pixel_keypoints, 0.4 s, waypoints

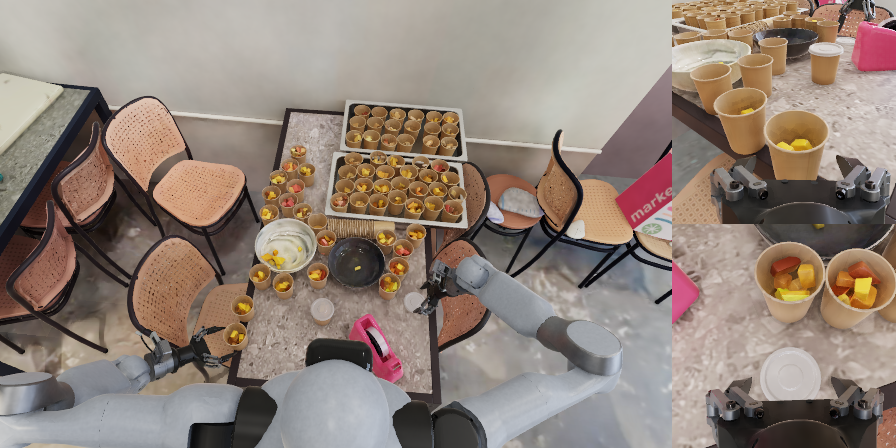R 274 255 1370, -37 39 84, 37 -77 52, 90. L -324 357 1257, 72 -10 69, 54 71 -46, 89. Camera 1298, 2 -56 -83

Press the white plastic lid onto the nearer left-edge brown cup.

R600603510575637510583596509 L366687512411693510394646513
